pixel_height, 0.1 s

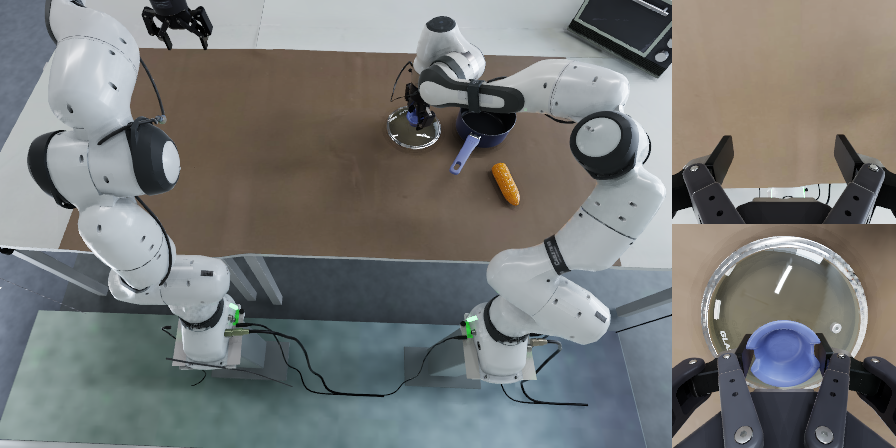R 240 1021 830, -1 100 -1, 37 -1 -93, 60. L -376 733 826, 3 100 -3, 100 -3 -5, 88. Camera 1077, -1 91 42, 100 1 0

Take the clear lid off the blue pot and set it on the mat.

R414121045501500499460
